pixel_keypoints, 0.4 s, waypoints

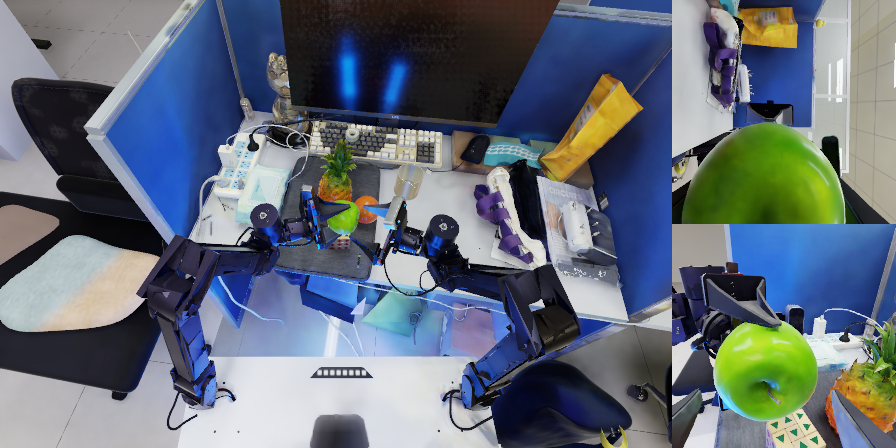R 59 -2 840, -92 -32 20, 38 -79 49, 87. L 22 -16 845, 97 -24 8, -7 -56 -82, 78. Camera 902, 1 -54 -84

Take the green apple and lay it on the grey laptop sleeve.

R605525524548523533567471533 L444470523495468551491479518
